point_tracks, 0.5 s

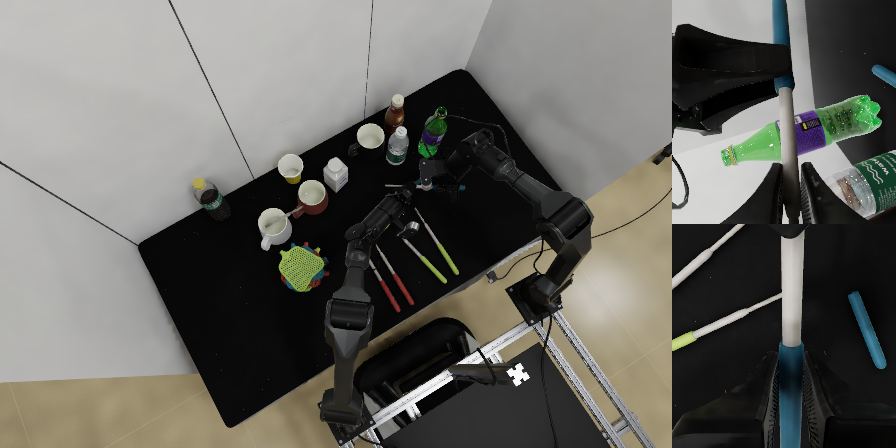R 280 -104 1282, -18 34 93, -8 -94 33, 13. L 200 -99 1268, 64 -65 42, -30 29 91, 9. Camera 1362, -1 -29 -96
0: (456.8, 166.2, 1.171)
1: (439.5, 191.6, 1.276)
2: (437.7, 180.4, 1.287)
10: (383.6, 215.6, 1.218)
11: (407.8, 189.2, 1.281)
12: (412.6, 185.3, 1.254)

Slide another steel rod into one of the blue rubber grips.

0: (457.7, 165.8, 1.170)
1: (440.3, 190.9, 1.276)
2: (438.6, 180.5, 1.286)
10: (384.7, 215.2, 1.216)
11: (409.2, 188.5, 1.277)
12: (413.7, 184.8, 1.252)
